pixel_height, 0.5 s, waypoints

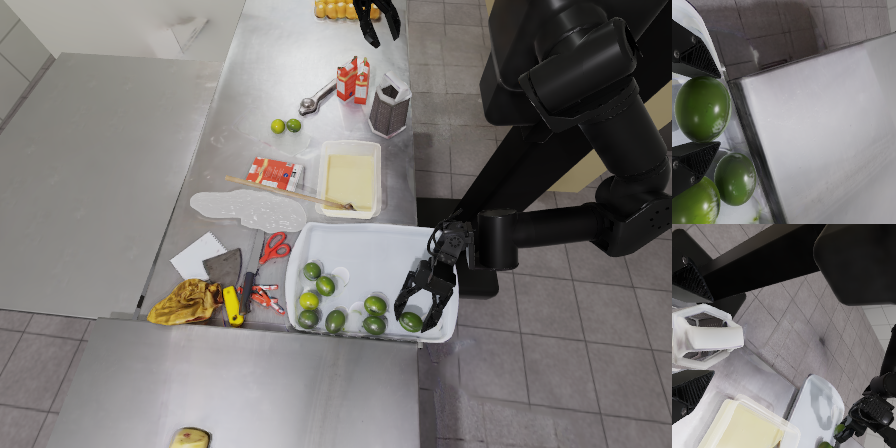R 143 581 875, 41 64 -65, -85 1 -53, 62. L 180 809 121, -30 71 -63, -90 0 43, 59. Camera 857, -1 90 44, 100 1 0

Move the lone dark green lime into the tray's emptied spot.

R387041276500500500499 L414320086499500500488
